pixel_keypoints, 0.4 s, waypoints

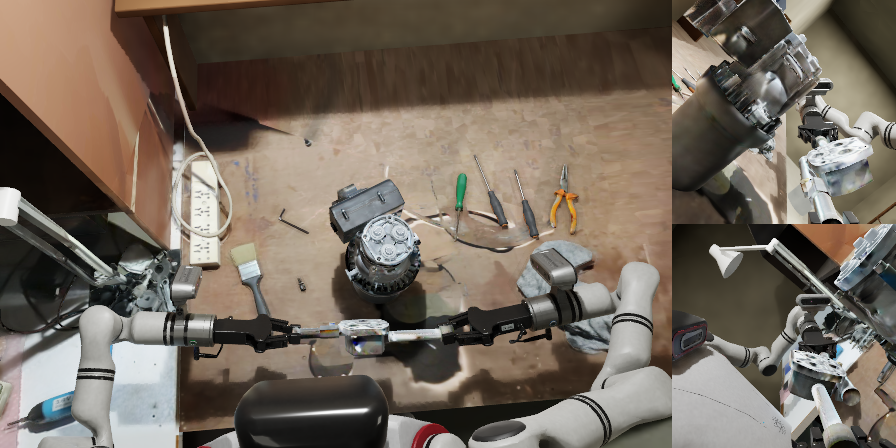R 193 187 924, -97 22 3, -5 -35 94, 27. L -76 195 954, 99 6 9, 7 35 -94, 22. Camera 1130, -2 -35 -94

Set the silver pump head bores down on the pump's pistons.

R691618457622632461618630436 L388638456459640458459638440
